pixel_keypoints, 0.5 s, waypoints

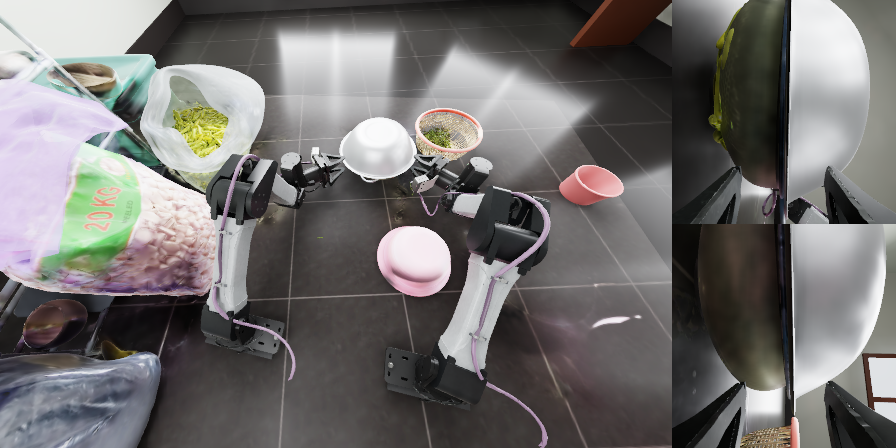R 277 -211 677, -70 -60 38, -6 -49 -87, 48. L 19 -212 691, 89 -40 20, -2 -48 -88, 49. Camera 604, -3 -45 -89

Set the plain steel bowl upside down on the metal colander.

R629436420590427456597396452 L457411391493382411490417441
